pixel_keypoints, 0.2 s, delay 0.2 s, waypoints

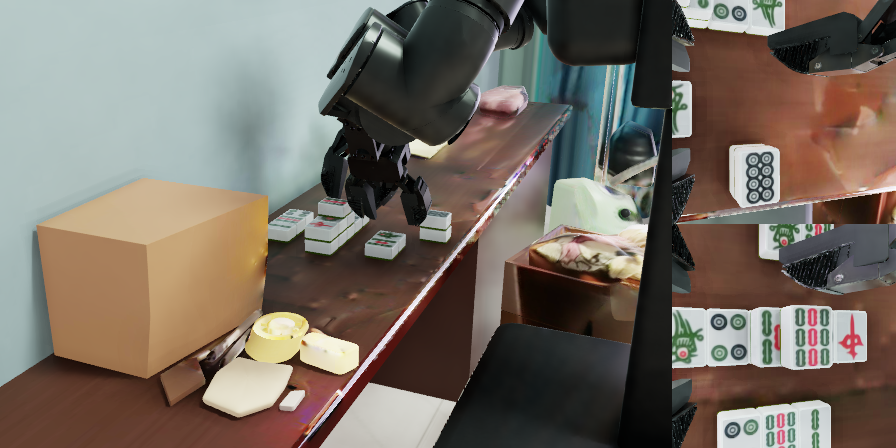R 33 -33 1364, -19 98 -11, -92 -14 37, 62. L 90 -9 1260, 19 67 72, 92 14 -37, 56. Camera 478, 0 -94 -35

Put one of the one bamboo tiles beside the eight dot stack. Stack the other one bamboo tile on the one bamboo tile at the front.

R530388505538490506498482505 L542433504575516504534507502
